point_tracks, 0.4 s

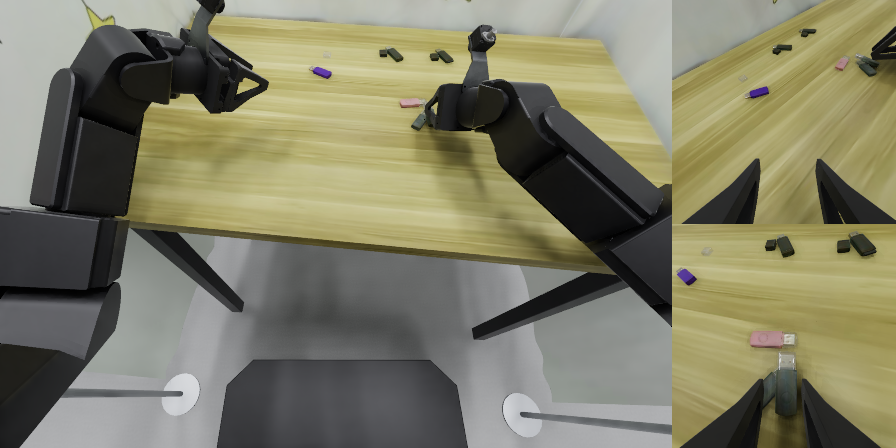R 181 -206 534, -28 -33 90, 96 -9 27, 29. L -128 -228 462, 65 -27 71, 64 71 -31, 42. Base. Camera 395, 1 -50 -87
0: (486.4, 107.5, 0.426)
1: (425.1, 108.5, 0.528)
2: (449.1, 108.9, 0.541)
10: (172.8, 69.1, 0.377)
11: (264.4, 88.2, 0.453)
12: (242.3, 65.8, 0.472)
base: (0.000, 0.000, 0.000)

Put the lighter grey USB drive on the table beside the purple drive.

0: (486.5, 108.4, 0.429)
1: (425.4, 108.8, 0.530)
2: (449.6, 109.2, 0.543)
10: (172.8, 69.1, 0.377)
11: (264.4, 88.1, 0.453)
12: (242.4, 65.8, 0.472)
